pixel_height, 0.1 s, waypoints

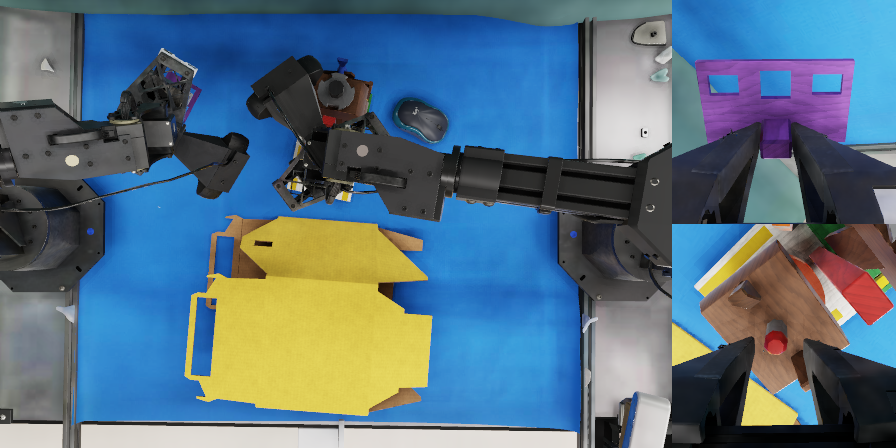R -9 600 96, -9 99 12, 80 -1 60, 26. L -243 590 184, -20 86 47, -55 30 -78, 15. Camera 722, 0 100 2, 100 0 0

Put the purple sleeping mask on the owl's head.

R328164148502494512500 L167103145500489489485
